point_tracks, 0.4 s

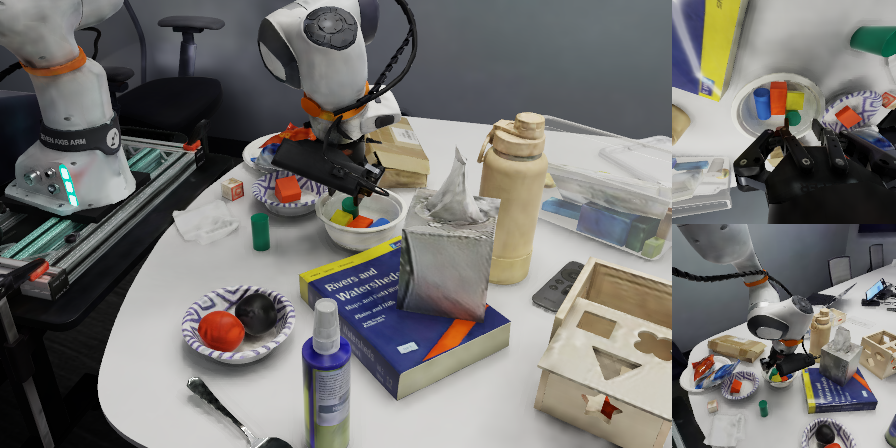R 16 -51 1053, 6 57 82, -87 -36 32, 46. Camera 577, 0 -86 -52
0: (341.4, 146.1, 0.955)
1: (362.6, 200.6, 1.042)
2: (328.6, 187.3, 1.064)

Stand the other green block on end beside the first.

0: (342.9, 155.5, 0.963)
1: (364.3, 209.4, 1.049)
2: (330.6, 196.0, 1.071)
